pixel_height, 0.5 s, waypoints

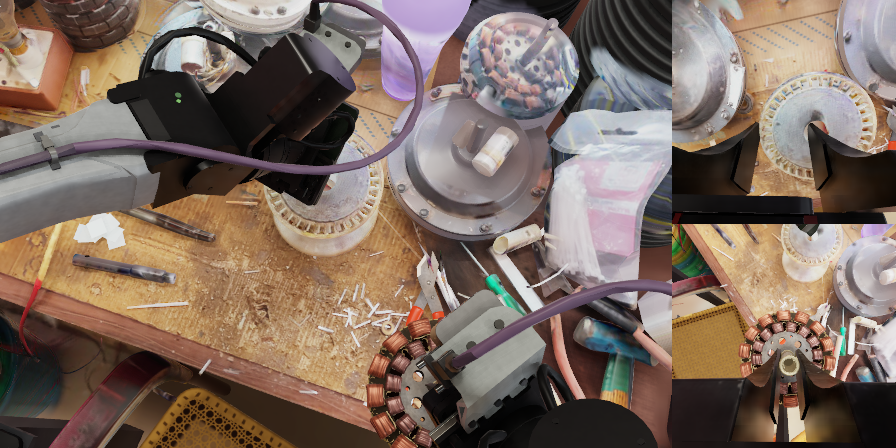R 84 533 38, -47 60 64, 80 -2 60, 15. L -43 653 280, 28 82 49, 85 1 -52, 54. Camera 748, 0 95 30, 100 0 0

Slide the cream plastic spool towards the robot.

R442377223504500503485 L294170095499501501459
